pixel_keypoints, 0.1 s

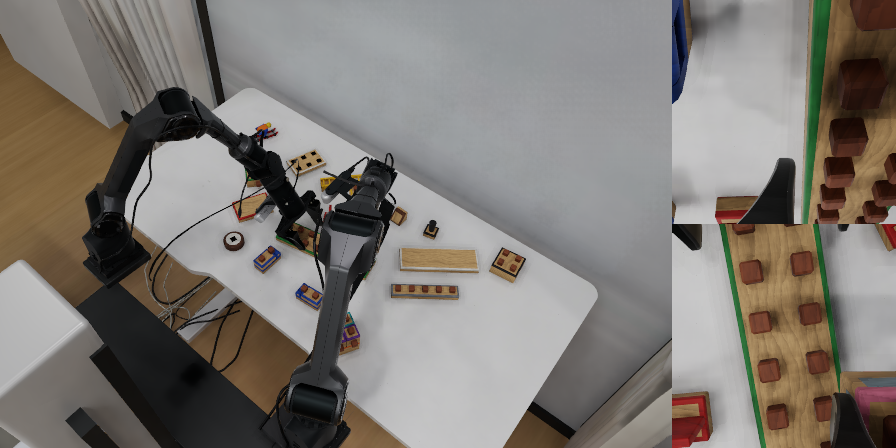R 42 4 1359, -21 46 86, 62 -62 48, 31. L -66 24 1420, 44 71 55, 51 -70 50, 77. Camera 1182, 0 -61 -79

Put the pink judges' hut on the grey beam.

R565482485549519495556513482 L438438477475472475449508491
